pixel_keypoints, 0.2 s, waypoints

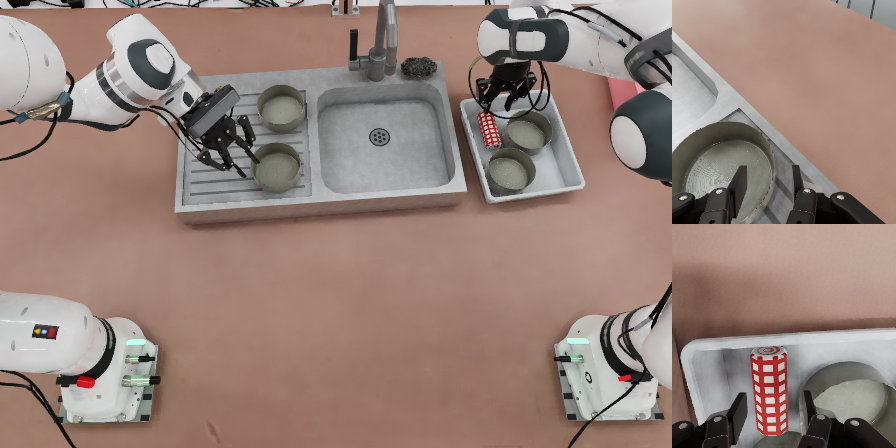R 405 -292 1141, 5 52 85, 99 -13 2, 51. L -193 -126 997, 54 67 51, -63 73 -28, 41. Camera 1037, -1 -36 -93

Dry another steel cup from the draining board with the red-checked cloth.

R668279520643336519667332519 L385368526413442524429416522
